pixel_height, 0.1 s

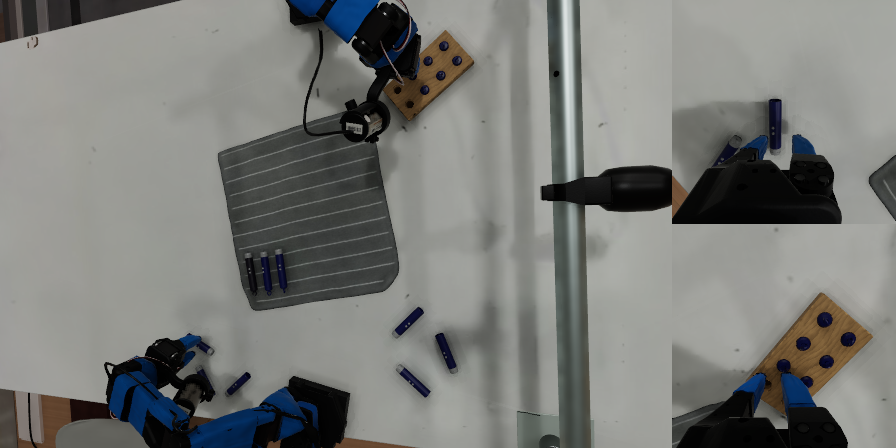R -120 619 168, -1 100 1, 98 2 -20, 14. L -487 631 -258, 2 100 -1, 41 0 91, 23. Camera 665, -34 94 -7, 94 34 0

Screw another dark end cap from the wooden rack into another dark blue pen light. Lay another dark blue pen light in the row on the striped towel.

R411070046500500500501 L192347033500501499501
